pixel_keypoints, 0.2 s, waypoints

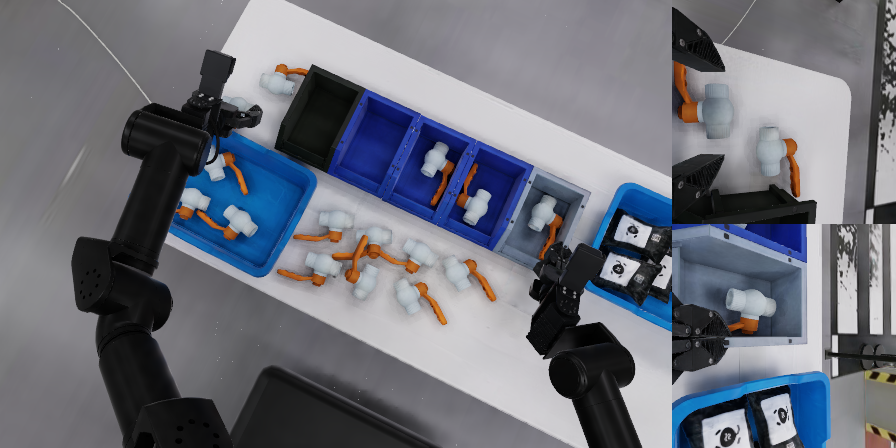R 435 51 1360, 30 -49 82, 90 43 -8, 3. L -205 -246 1415, 17 -35 92, 94 34 -4, 88. Camera 1410, 0 -19 -98

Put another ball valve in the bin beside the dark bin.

R719590500717536500726542500 L383340520428336518376308518
